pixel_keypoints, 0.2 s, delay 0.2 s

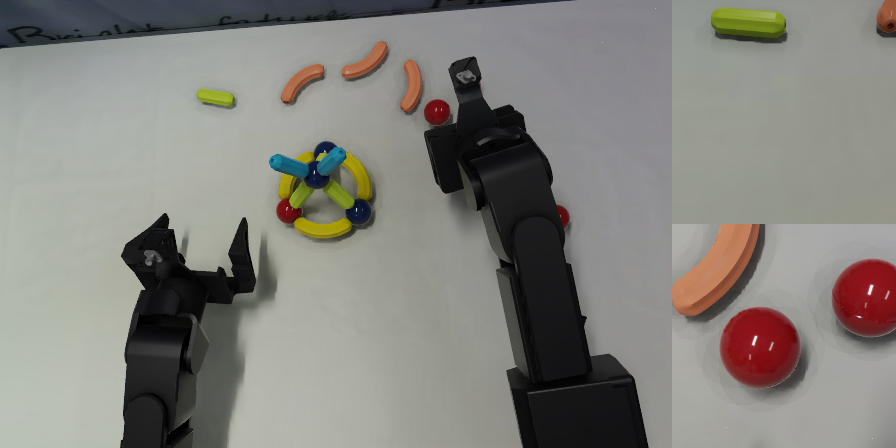R 151 -113 717, -7 -42 91, 95 -30 -6, 55. L -165 2 733, 12 -81 58, 99 5 -13, 99. Camera 752, -12 -24 -96

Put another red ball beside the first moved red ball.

R646405497583375497646344499 L341631499
